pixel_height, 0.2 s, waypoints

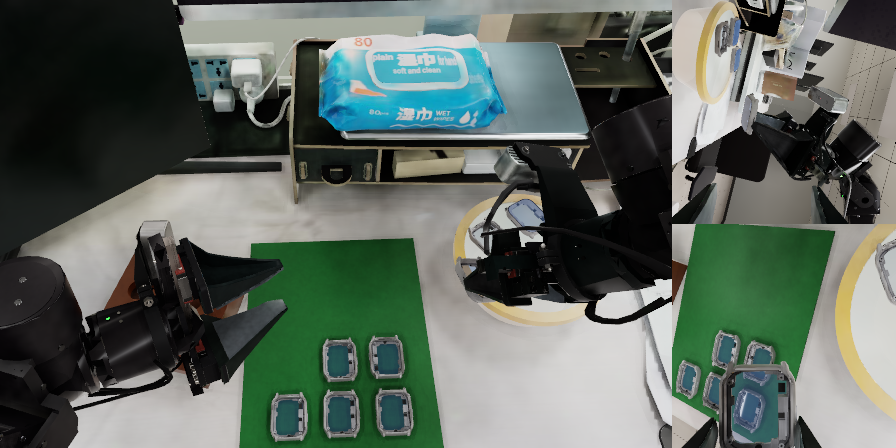R 142 456 269, -51 82 26, 85 44 28, 36. L -54 423 242, 90 10 43, 0 -97 22, 48. Camera 604, 0 80 60, 100 0 0

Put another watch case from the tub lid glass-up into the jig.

R462286165494507518489 L288288182500499500500
